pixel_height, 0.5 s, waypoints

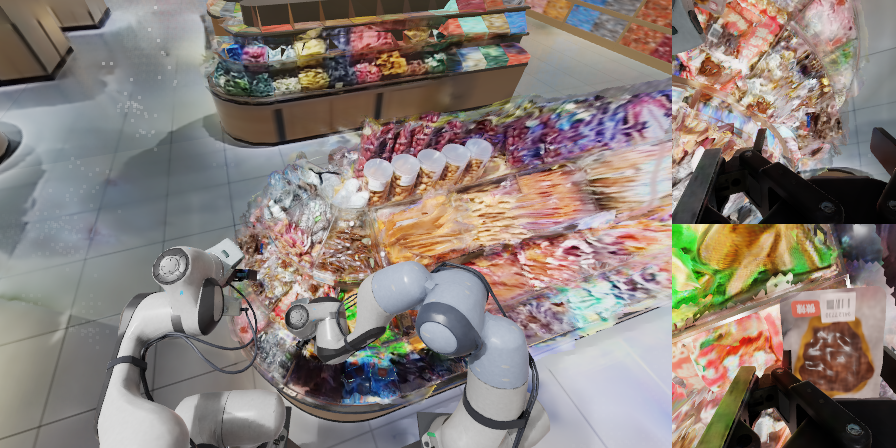R -84 1122 414, 6 97 23, -48 23 -85, 73. L -293 771 450, 3 89 45, -100 3 1, 88. Camera 1214, 0 76 65, 100 0 0

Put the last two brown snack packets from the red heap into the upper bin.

R313332093500500500494
